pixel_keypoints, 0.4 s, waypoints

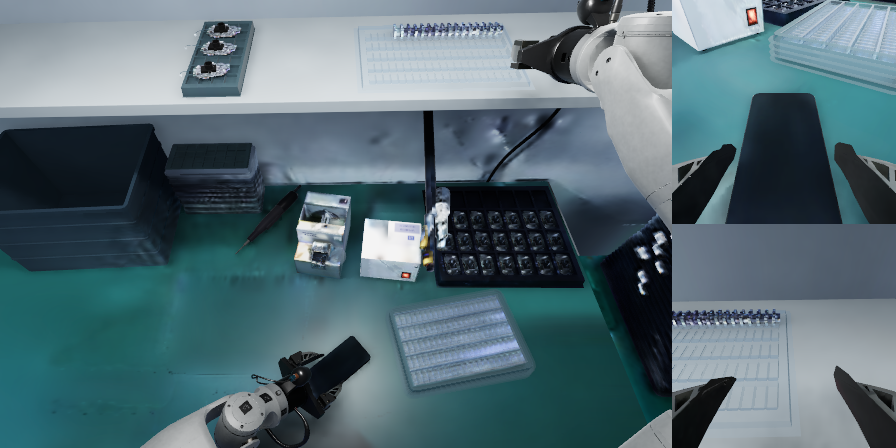R 340 -288 656, 0 -45 89, 100 -1 -1, 81. L -14 341 939, 66 -14 73, 63 62 -46, 81. Camera 995, -2 -58 -82

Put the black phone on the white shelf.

R744248500673241500737240500 L460748508511742506483688509
